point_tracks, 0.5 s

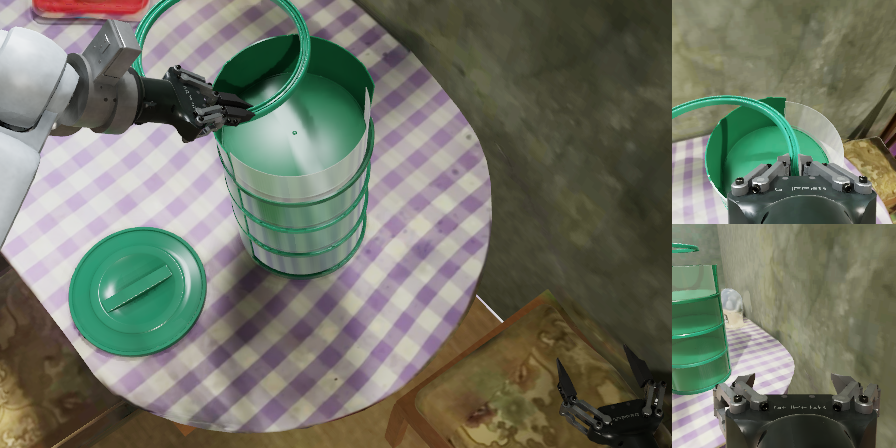R 332 169 1098, -20 -74 64, 98 -18 11, 89. L -105 -139 1046, 70 -1 71, 41 82 -39, 11. Camera 1317, 0 -42 -91
0: (631.2, 437.2, 1.021)
1: (551.6, 362.1, 1.092)
2: (631.4, 345.8, 1.104)
10: (169.5, 102.4, 0.960)
11: (255.6, 121.2, 1.040)
12: (246.4, 102.1, 1.052)

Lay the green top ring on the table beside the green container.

0: (647.0, 384.4, 0.965)
1: (547.5, 332.5, 1.028)
2: (599.8, 296.5, 1.047)
10: (139.9, 67.5, 0.982)
11: (207.3, 58.9, 1.080)
12: (195.3, 51.4, 1.085)
